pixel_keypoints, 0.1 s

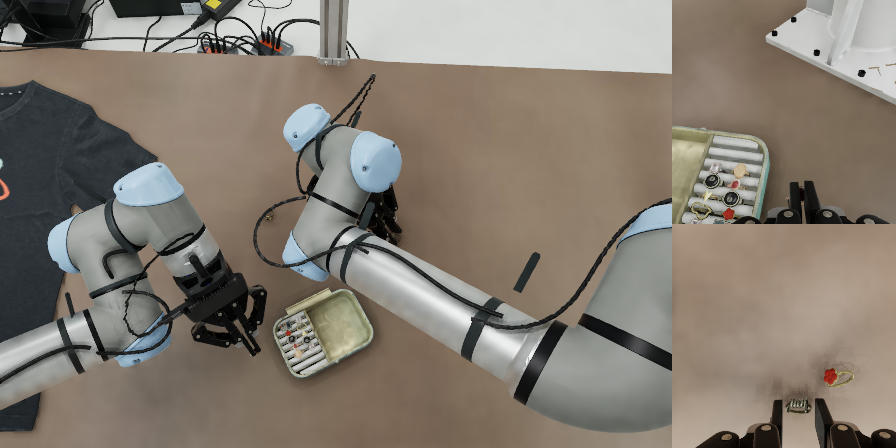R 111 21 897, 52 54 66, 39 -84 38, 25. L -135 197 737, 39 82 42, -81 53 -26, 7. Camera 844, 3 -40 -92

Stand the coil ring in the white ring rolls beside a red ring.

R527464503551533501560499504 L380598500412687501422676499
